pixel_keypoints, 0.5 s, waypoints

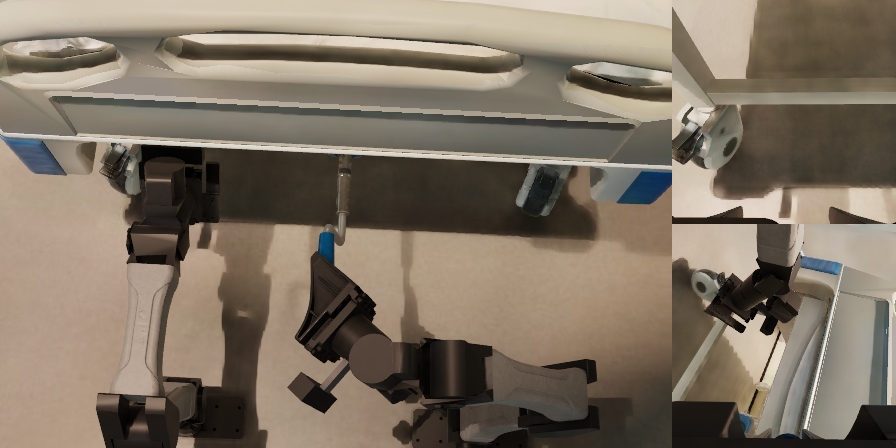R -16 52 1162, -68 -57 46, -30 -36 -89, 23. L -248 -45 1495, 2 -47 88, 100 5 0, 74. Camera 1618, 0 -34 -94

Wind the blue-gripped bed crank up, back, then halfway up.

R626677581571604580565598601 L340511500381463500325458500
